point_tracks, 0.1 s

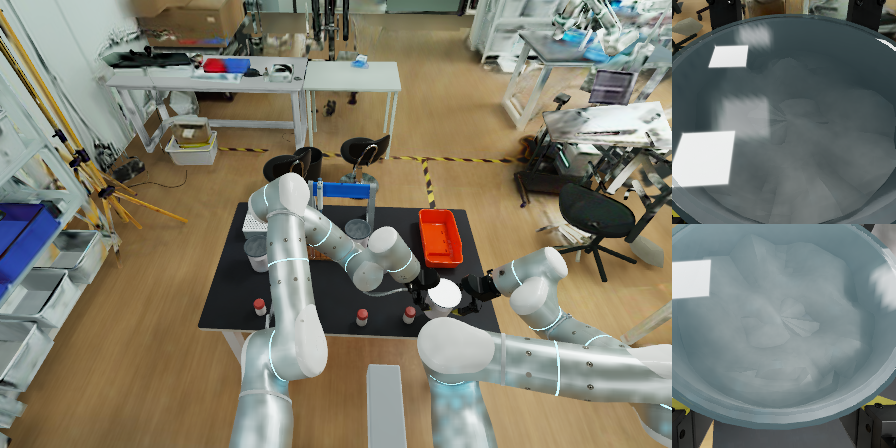R 429 285 1257, -57 48 67, 14 -75 65, 78. L 337 274 1265, 54 61 57, -14 74 -66, 78. Camera 1269, 0 -67 -75
0: (481.6, 290.6, 1.177)
1: (454.7, 314.4, 1.225)
2: (452.6, 290.3, 1.289)
10: (414.3, 281.8, 1.196)
11: (428.2, 310.8, 1.233)
12: (427.2, 287.2, 1.298)

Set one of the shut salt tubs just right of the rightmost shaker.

0: (476.8, 295.9, 1.204)
1: (450.5, 318.9, 1.251)
2: (448.4, 295.6, 1.315)
10: (413.8, 287.2, 1.221)
11: (427.7, 315.2, 1.258)
12: (426.9, 292.3, 1.321)
